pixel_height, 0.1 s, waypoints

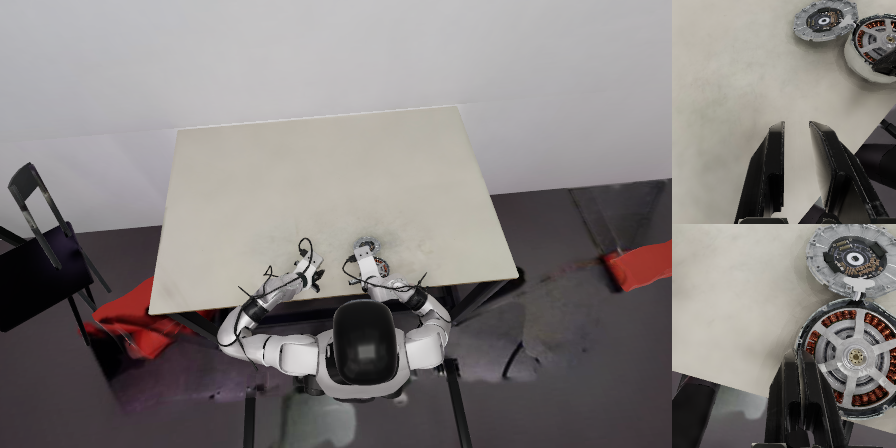R 62 1072 400, -22 79 57, 94 1 34, 2. L -72 1028 401, 47 68 56, 77 -1 -64, 18. Camera 1114, -2 88 48, 100 2 0

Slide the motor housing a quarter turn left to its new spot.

R384272052504473500498 L320269086500500500501
